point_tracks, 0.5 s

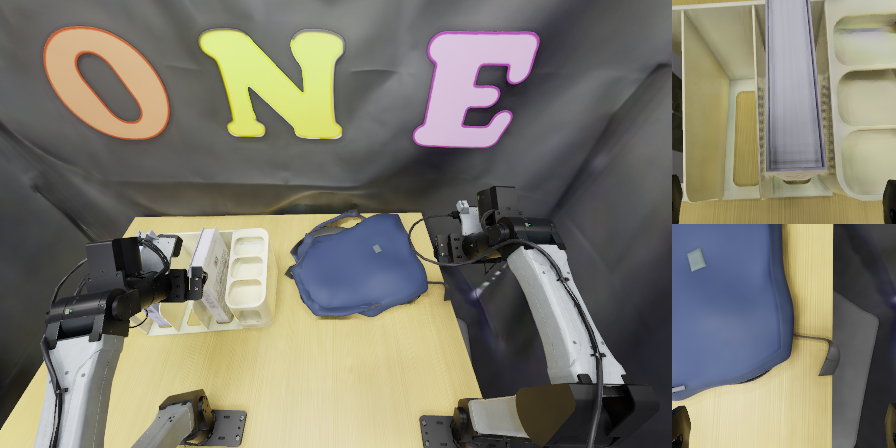R 297 70 687, -6 22 97, 100 -3 7, 94. L -349 118 620, -3 -2 100, 100 1 3, 98. Camera 816, 0 -67 -74
0: (483.3, 245.3, 0.570)
1: (432.9, 253.2, 0.683)
2: (477.1, 251.5, 0.691)
10: (145.9, 290.7, 0.500)
11: (207.6, 276.7, 0.622)
12: (154.1, 276.5, 0.618)

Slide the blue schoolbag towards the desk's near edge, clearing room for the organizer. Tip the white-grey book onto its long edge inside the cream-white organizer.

0: (446.6, 235.6, 0.635)
1: (406.2, 243.5, 0.747)
2: (444.0, 240.5, 0.758)
10: (155.2, 321.8, 0.513)
11: (209.8, 289.0, 0.631)
12: (160.3, 291.9, 0.625)
